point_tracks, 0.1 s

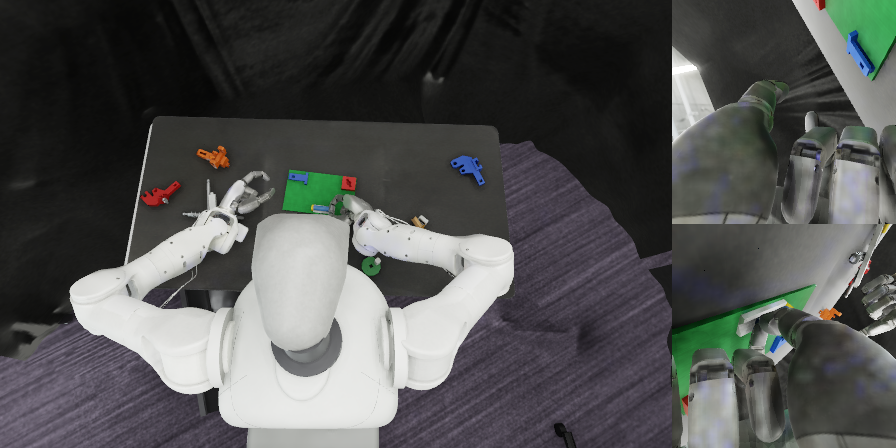R -21 -40 1285, -70 16 70, -33 79 -51, 0, tips -31 -95 187, -32 -99 188, -17 -77 100, 3 -78 93, 23 -84 83. L -199 -113 1208, 89 -23 39, -42 -73 53, 35, tips -46 74 198, -45 118 199, -20 75 101, 1 77 96, 18 80 85. Camera 1240, 1 -30 -95
0: (357.1, 203.7, 1.201)
1: (330.3, 208.8, 1.290)
2: (328.2, 213.7, 1.280)
3: (-0.031, -0.095, 0.187)
4: (-0.032, -0.099, 0.188)
5: (-0.017, -0.077, 0.100)
6: (0.003, -0.078, 0.093)
7: (0.023, -0.084, 0.083)
10: (229.2, 193.9, 1.161)
11: (266.3, 179.7, 1.223)
12: (272.4, 192.3, 1.194)
13: (-0.046, 0.074, 0.198)
14: (-0.045, 0.118, 0.199)
15: (-0.020, 0.075, 0.101)
16: (0.001, 0.077, 0.096)
17: (0.018, 0.080, 0.085)

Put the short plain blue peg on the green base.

0: (357.1, 203.8, 1.201)
1: (330.4, 208.9, 1.290)
2: (328.3, 213.8, 1.280)
10: (224.6, 193.3, 1.158)
11: (261.5, 179.8, 1.225)
12: (267.9, 192.3, 1.196)
